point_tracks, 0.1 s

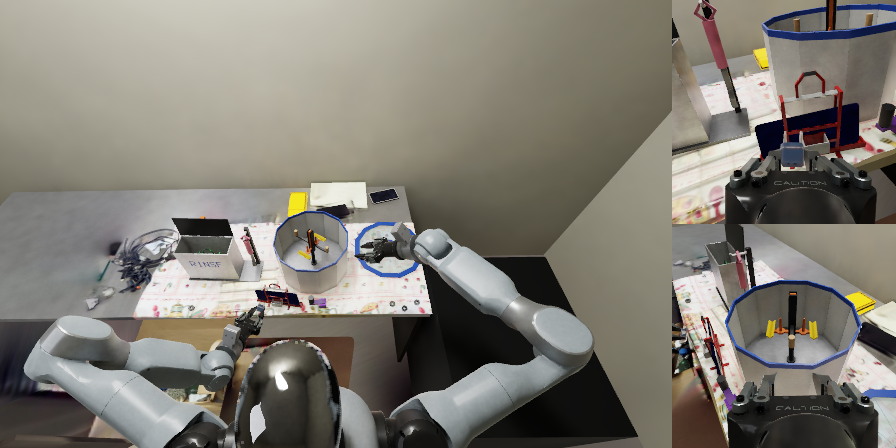R 83 97 1096, -64 11 76, 52 -67 53, 44. L -279 313 1145, 20 -33 92, 95 29 -11, 27. Camera 1164, -2 -64 -77
0: (385.5, 249.9, 1.005)
1: (355.2, 258.1, 1.079)
2: (363.8, 245.1, 1.113)
10: (244.8, 329.9, 1.034)
11: (266.2, 310.9, 1.142)
12: (254.3, 306.8, 1.147)

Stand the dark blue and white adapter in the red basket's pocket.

0: (385.5, 249.8, 1.005)
1: (355.2, 258.0, 1.079)
2: (363.8, 245.0, 1.113)
10: (254.6, 333.6, 1.044)
11: (270.2, 308.0, 1.145)
12: (265.0, 306.9, 1.147)
